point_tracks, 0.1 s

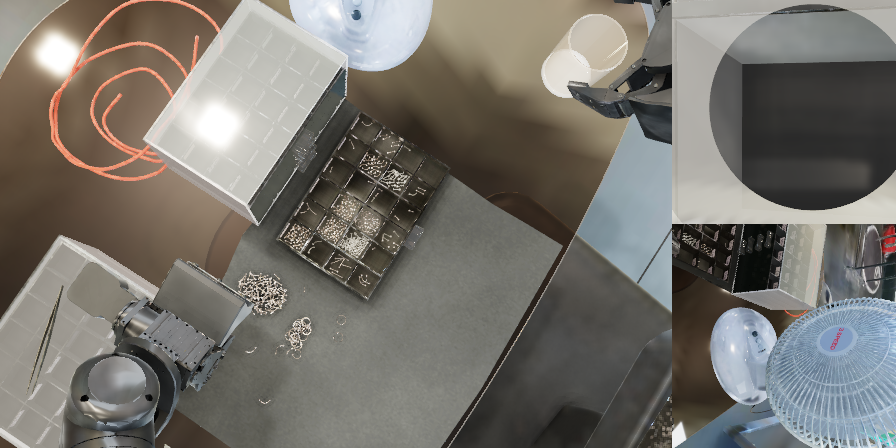R 252 -193 783, -74 -28 61, 42 -90 11, 105. L -165 152 951, 0 16 99, 55 -83 13, 13. Camera 976, 0 -16 -99
0: (697.8, 55.0, 0.709)
1: (554.9, 91.7, 0.776)
2: (601.6, -12.9, 0.789)
10: (186.7, 343.9, 0.832)
11: (212.8, 333.1, 0.953)
12: (198.1, 354.9, 0.948)

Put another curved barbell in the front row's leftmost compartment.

0: (697.8, 54.7, 0.709)
1: (554.9, 91.4, 0.776)
2: (601.6, -13.2, 0.789)
10: (188.3, 344.9, 0.833)
11: (211.3, 338.0, 0.952)
12: (202.4, 351.4, 0.950)
